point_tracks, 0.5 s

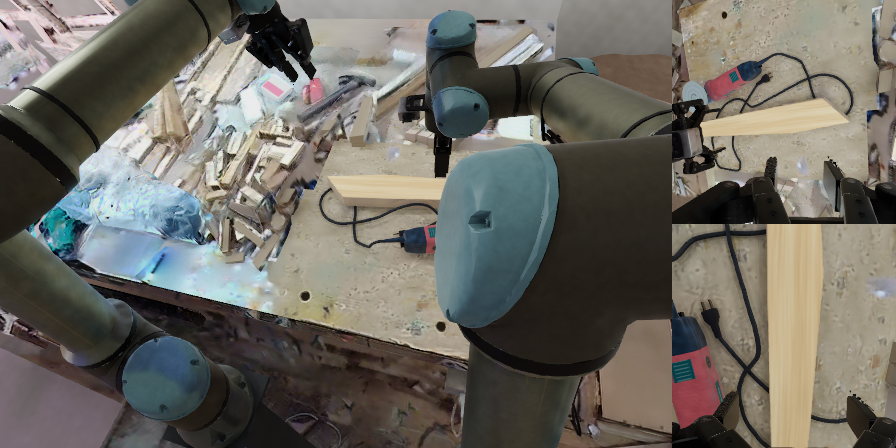R 231 -142 881, 17 50 85, 16 -87 47, 88. L -67 -291 771, 50 53 68, -80 -2 60, 40. Camera 810, -15 -59 -79
0: (444.7, 120.0, 0.778)
1: (440.3, 179.2, 0.855)
2: (442.1, 140.4, 0.906)
10: (261.8, 17.6, 0.689)
11: (289.7, 75.8, 0.789)
12: (313.1, 69.3, 0.753)

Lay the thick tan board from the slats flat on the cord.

0: (510.3, 88.7, 0.677)
1: (498.6, 159.1, 0.753)
2: (497.0, 116.8, 0.805)
10: (261.7, 17.5, 0.689)
11: (289.6, 75.7, 0.789)
12: (312.9, 69.2, 0.753)
